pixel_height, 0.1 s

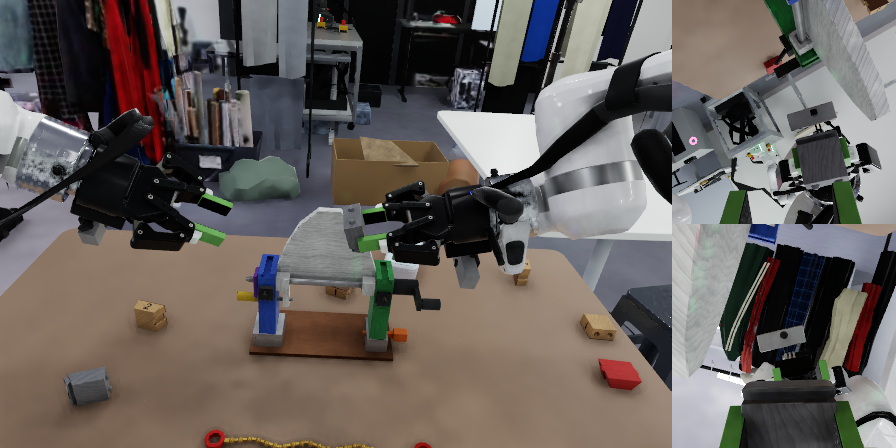R 60 326 566, -96 26 5, 3 28 -96, 44. L -136 310 541, 88 44 16, 4 -41 91, 45. Camera 593, 3 49 87, 100 -6 0

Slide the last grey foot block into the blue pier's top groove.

R371241252492501498460 L200234267492494508499
